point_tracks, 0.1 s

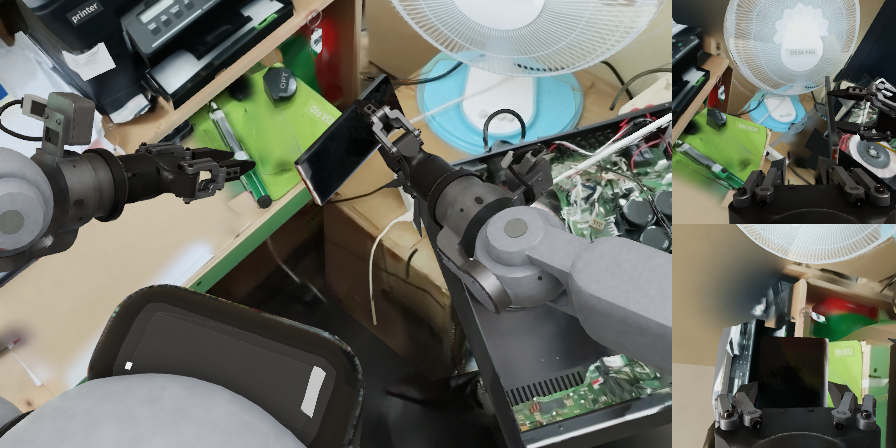R 41 -120 1021, -48 -51 71, 38 60 70, 77. L -113 -72 953, 64 -18 74, 75 33 -57, 36. Camera 1042, 0 -46 -89
0: (424.1, 171.6, 0.936)
1: (354.7, 97.4, 0.987)
2: (382.8, 151.7, 1.055)
10: (152.0, 174.8, 0.863)
11: (254.1, 168.0, 0.937)
12: (220.4, 153.6, 0.969)

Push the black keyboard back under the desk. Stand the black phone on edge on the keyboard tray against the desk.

0: (413.9, 176.1, 0.941)
1: (348.5, 102.4, 0.993)
2: (370.7, 150.3, 1.054)
10: (158.3, 169.3, 0.860)
11: (262.3, 165.2, 0.930)
12: (230.7, 149.4, 0.962)
